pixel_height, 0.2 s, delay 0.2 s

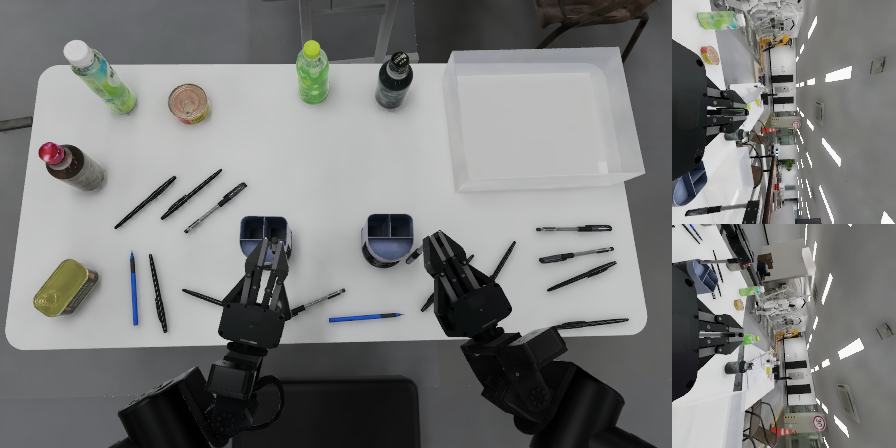R 154 589 104, -44 -2 90, 89 10 44, 7. L -69 590 95, 22 -12 97, 97 6 -21, 13. Camera 847, 3 98 22, 100 -3 0

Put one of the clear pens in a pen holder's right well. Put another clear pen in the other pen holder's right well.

R432210252500500500493 L271215251500500500487
